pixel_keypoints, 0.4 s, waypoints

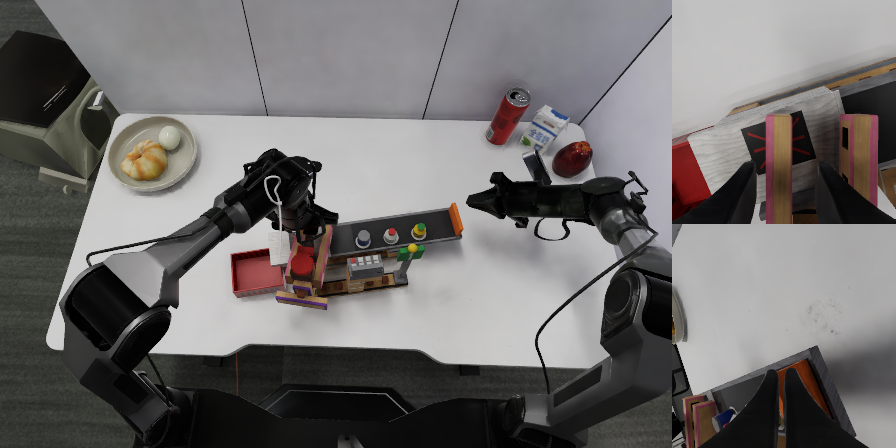R 272 -46 812, -68 -4 73, 58 58 57, 0. L -66 5 774, 4 31 95, 99 14 -9, 29. Camera 859, -1 -42 -91

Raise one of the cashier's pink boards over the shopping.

R701465500636459498641471502 L456469503478507503449501503
